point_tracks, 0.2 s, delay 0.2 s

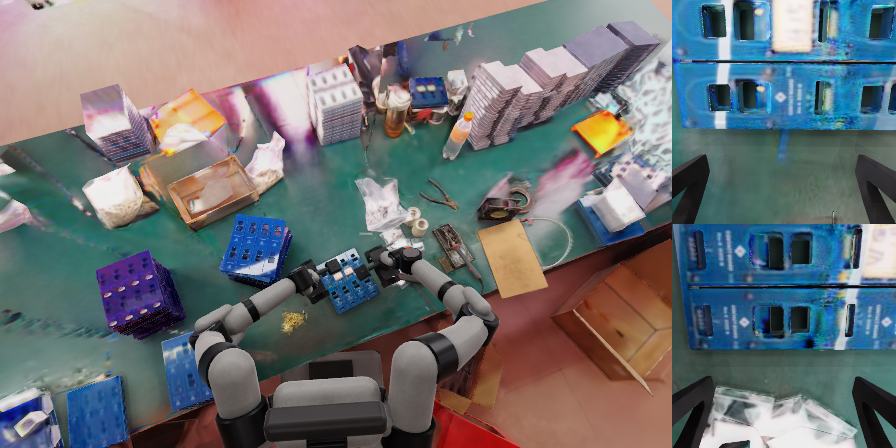R 143 170 1359, -19 48 86, -45 -82 35, 89. L -68 207 1345, 18 28 94, 47 82 -34, 89. Camera 1354, 0 -38 -92
0: (387.7, 259.1, 1.256)
1: (385.1, 286.6, 1.340)
2: (369.6, 259.5, 1.378)
10: (307.5, 278.8, 1.232)
11: (323.5, 298.1, 1.327)
12: (309.2, 270.4, 1.363)

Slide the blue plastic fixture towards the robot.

0: (385.3, 261.0, 1.270)
1: (382.6, 287.8, 1.355)
2: (367.2, 260.9, 1.392)
10: (309.8, 279.7, 1.248)
11: (325.6, 298.9, 1.342)
12: (311.6, 271.6, 1.380)
